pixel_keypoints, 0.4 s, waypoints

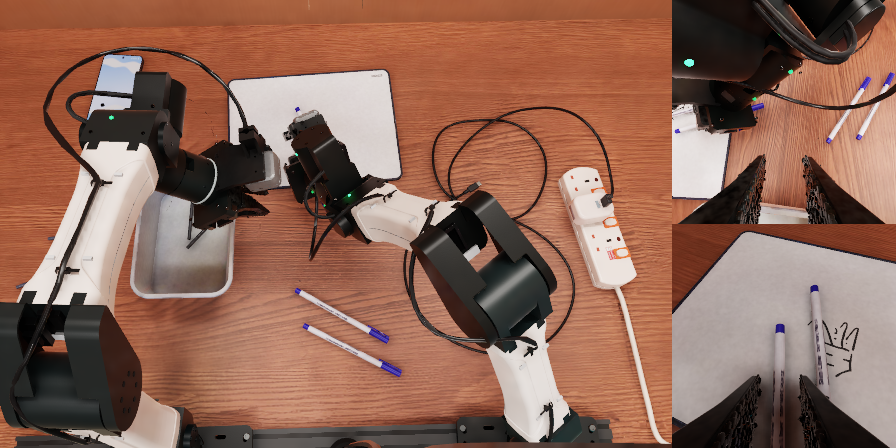R -53 -114 976, -34 -41 85, 90 -41 16, 24. L -102 -31 790, 64 22 73, 10 92 -37, 23. Camera 905, 0 -35 -93

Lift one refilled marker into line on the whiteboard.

R493444513460416514480403513 L353429500426490499425442501
